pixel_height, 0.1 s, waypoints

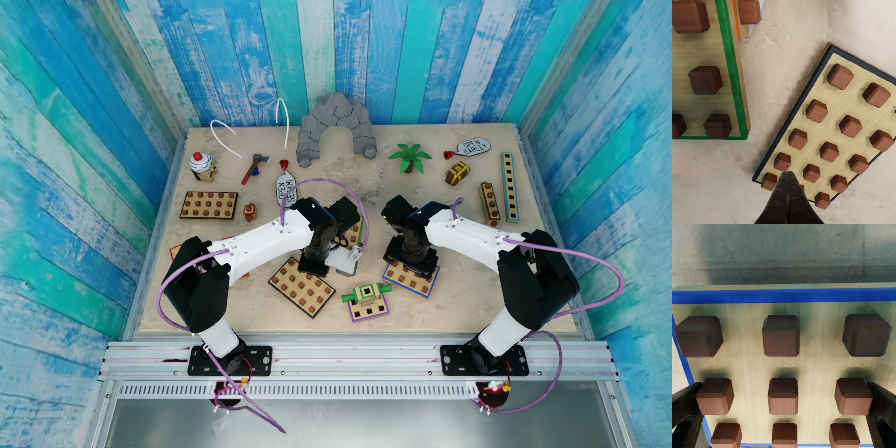R 163 896 376, -2 100 0, 89 2 -45, 77. L -69 847 364, -7 99 7, -21 5 -98, 0. Camera 943, -2 87 49, 100 2 0

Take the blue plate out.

R407270037499501498459 L317265097500500500500
